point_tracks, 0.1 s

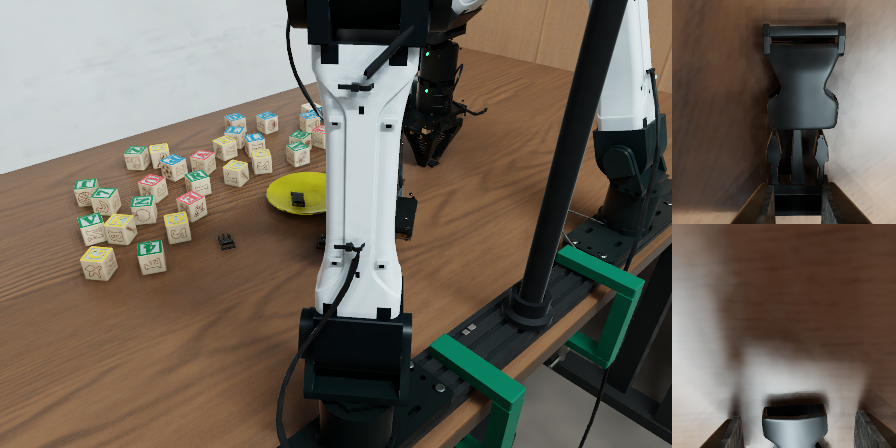R 162 -118 958, 0 83 56, 72 -39 58, 38. L 43 52 708, -1 81 58, 98 13 -17, 18. Camera 456, 0 -83 -56
0: (436.0, 89.8, 0.891)
1: (418.6, 161.8, 0.941)
2: (439.2, 151.2, 0.975)
10: (373.9, 185.0, 0.638)
11: (384.1, 266.7, 0.705)
12: (355.1, 262.5, 0.712)

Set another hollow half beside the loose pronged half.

0: (436.8, 91.4, 0.891)
1: (420.8, 163.1, 0.941)
2: (439.3, 153.6, 0.972)
10: (374.7, 183.3, 0.640)
11: (380.0, 262.4, 0.711)
12: (364.7, 260.4, 0.714)
